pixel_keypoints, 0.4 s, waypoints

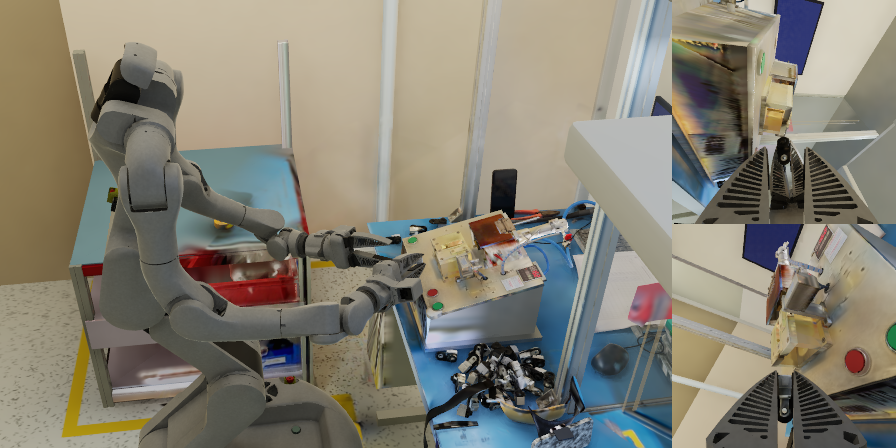R 205 92 1899, 56 -33 76, 22 94 25, 17. L 133 72 1977, 83 6 -55, -21 -89 -41, 46. Base. Camera 1324, 0 -83 -56

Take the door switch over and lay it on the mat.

R558583508580545508582556506 L512550495549534495554564491 B499500501
